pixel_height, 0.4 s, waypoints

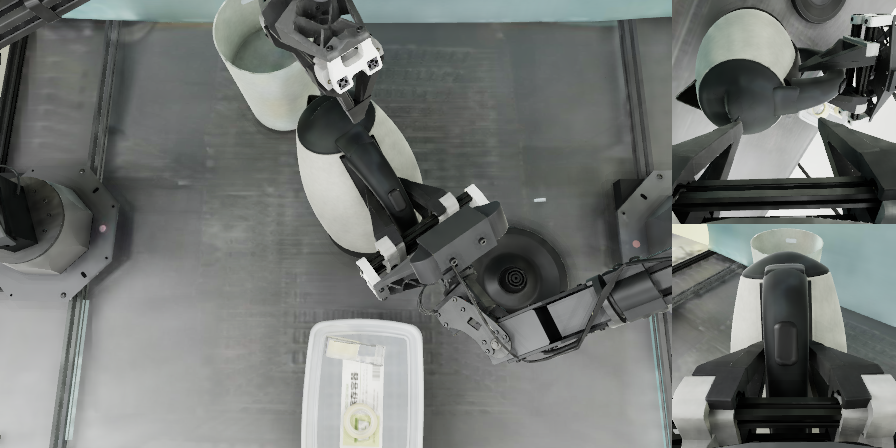R 27 583 178, -54 24 81, 83 0 56, 20. L -20 495 254, 26 89 -37, 49 -45 -74, 64. Camera 804, -5 97 24, 100 5 0

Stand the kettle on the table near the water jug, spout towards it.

R377190204501500499480 L342091310500500500500
